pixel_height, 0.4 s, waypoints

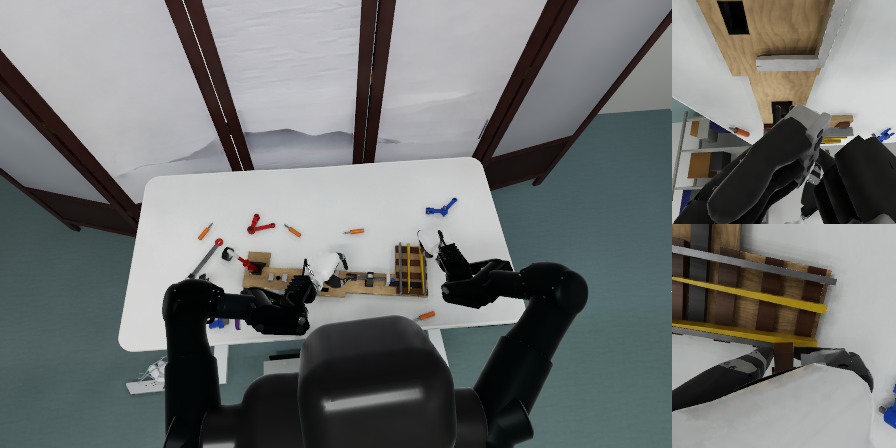R 253 1075 482, -15 99 2, -13 -4 99, 15, tips -18 143 184, -14 177 188, -25 143 149, -46 148 144, -68 151 138. L 28 1065 403, 77 64 -1, 4 -3 100, 25, tips 44 119 189, 45 184 194, 49 130 149, 69 135 140, 89 138 130. Camera 1143, 0 88 47, 100 0 0

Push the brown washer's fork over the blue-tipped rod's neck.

R412257095497507551485 L347274079500500500505t500501500i500500500
